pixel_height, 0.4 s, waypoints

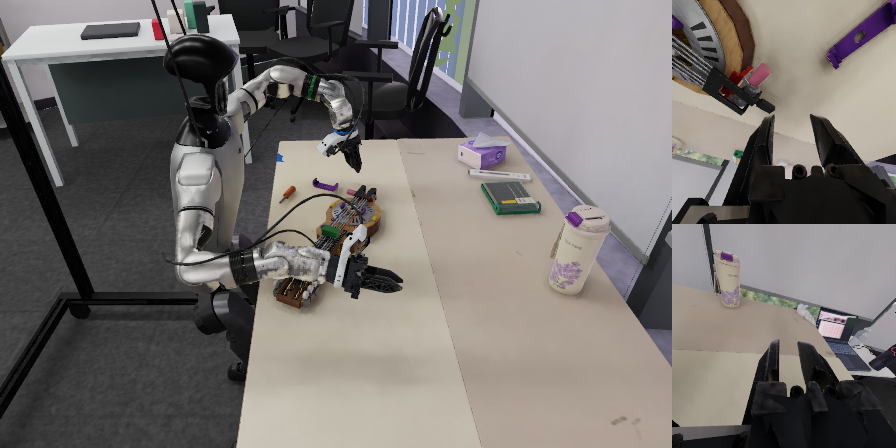R 109 601 643, 98 16 -14, -10 -25 -96, 21. L 51 672 1193, 24 97 -5, -36 13 92, 40. Camera 768, 0 59 81, 100 0 0

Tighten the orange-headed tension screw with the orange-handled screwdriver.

R397283166500500500501 L329172077470474539501
